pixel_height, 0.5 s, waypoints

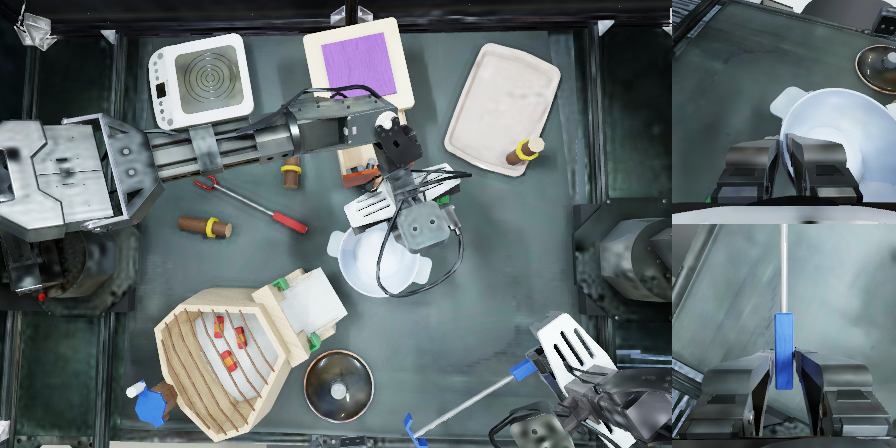R 254 550 -138, -16 98 -8, -52 -1 86, 14. L 96 588 25, 29 71 -64, -92 3 -38, 2. Camera 702, -3 100 9, 100 3 0

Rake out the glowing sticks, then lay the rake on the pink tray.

R538362151501500500486 L408252081491503504498
